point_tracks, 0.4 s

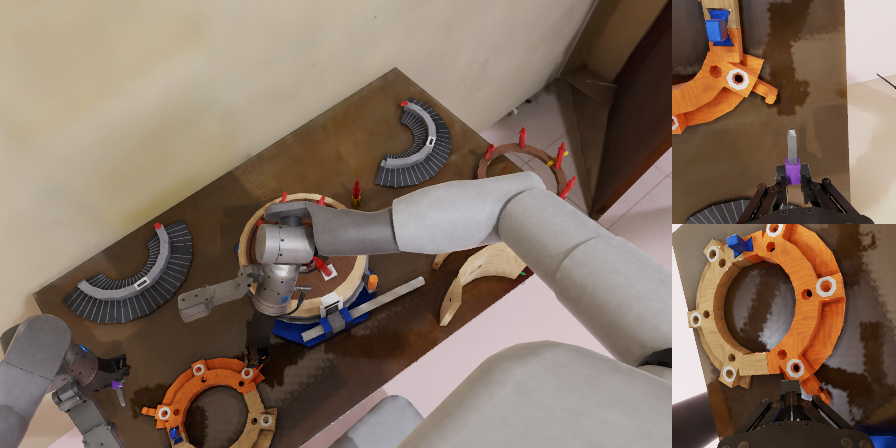R -149 242 836, -29 83 48, -31 -55 77, 0. L -373 263 808, -5 41 91, -87 44 -24, 13. Camera 901, 0 -48 -88
0: (265.6, 312.0, 0.778)
1: (251.4, 367.6, 0.828)
2: (249.5, 358.7, 0.843)
10: (83.7, 370.8, 0.699)
11: (105.0, 385.2, 0.804)
12: (123.9, 375.2, 0.812)

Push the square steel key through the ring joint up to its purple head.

0: (265.6, 312.0, 0.778)
1: (251.4, 367.6, 0.828)
2: (249.4, 358.7, 0.843)
10: (126.3, 382.4, 0.693)
11: (147.9, 399.3, 0.796)
12: (155.0, 388.0, 0.805)
